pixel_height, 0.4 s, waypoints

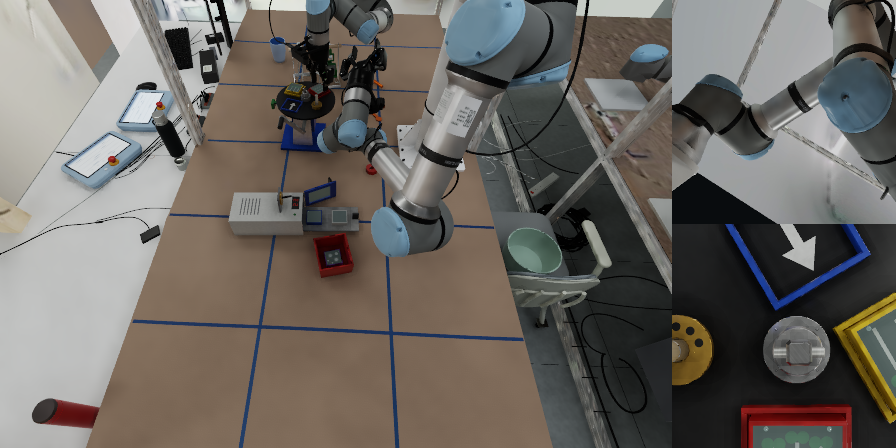R -54 818 1199, 0 100 -1, -65 0 76, 67. L 98 555 1009, 15 -30 94, -85 44 28, 72. Camera 1048, 1 83 55, 100 -1 0

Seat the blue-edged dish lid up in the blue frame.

R329068282500500500501 L366047489498500495499
